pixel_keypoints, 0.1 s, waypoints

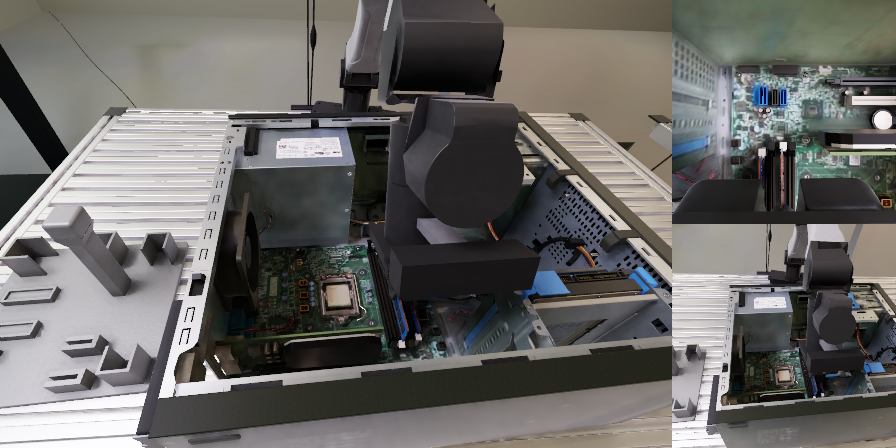R 70 76 372, 1 91 41, -99 5 -10, 2. Camera 382, 5 -69 -73

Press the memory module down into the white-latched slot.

R565446507563586516550588517
